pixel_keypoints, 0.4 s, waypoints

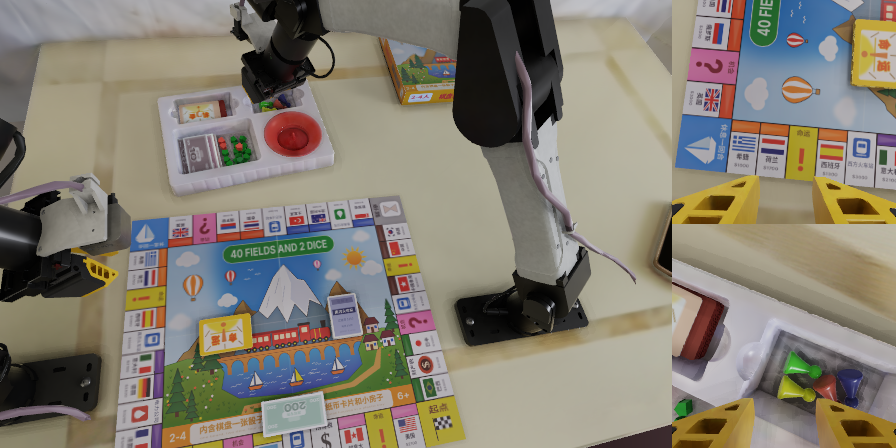R -123 -235 661, -42 16 89, 75 -50 44, 30. L -274 45 450, 39 31 87, 25 87 -42, 25. Camera 558, 10 -45 -89

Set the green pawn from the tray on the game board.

R448237542419304536439292533 L154514500272579502272533498
